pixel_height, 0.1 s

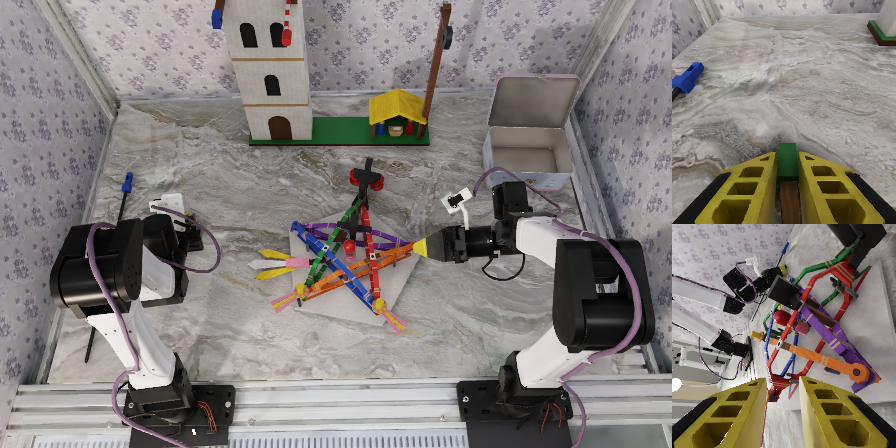R 144 844 419, -95 29 7, 29 82 49, 23. L -358 936 539, -12 46 88, 99 3 13, 13. Camera 953, -2 87 49, 100 2 0

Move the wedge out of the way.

L180214024508498498487
